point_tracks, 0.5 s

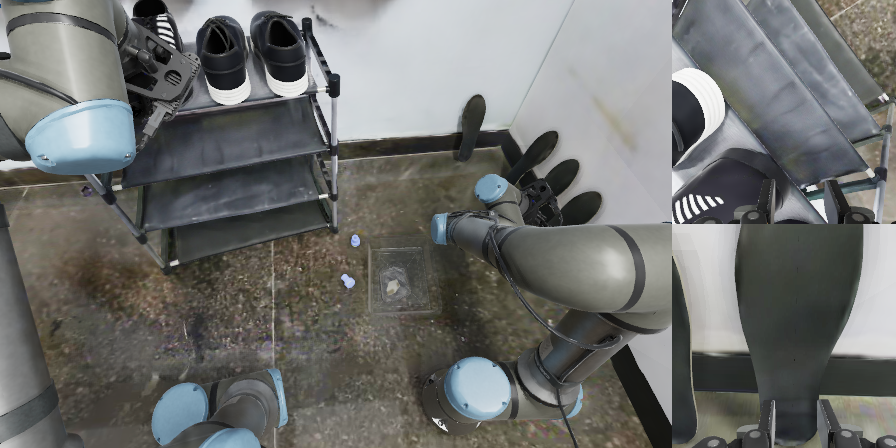R 628 0 1049, 79 29 53, 11 79 -60, 32. L -287 -194 557, -18 4 98, -42 90 -12, 35. Camera 1007, -1 -57 -82
0: (524.6, 211.5, 0.985)
1: (540.8, 217.2, 1.064)
2: (548.9, 230.9, 1.033)
10: (125.1, 65.7, 0.439)
11: (147.8, 117.5, 0.554)
12: (164.6, 87.8, 0.560)

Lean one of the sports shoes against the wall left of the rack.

0: (524.6, 211.6, 0.985)
1: (540.9, 217.4, 1.064)
2: (548.8, 230.9, 1.033)
10: (84.9, -15.2, 0.467)
11: (109.4, 45.3, 0.581)
12: (134.3, 24.1, 0.589)
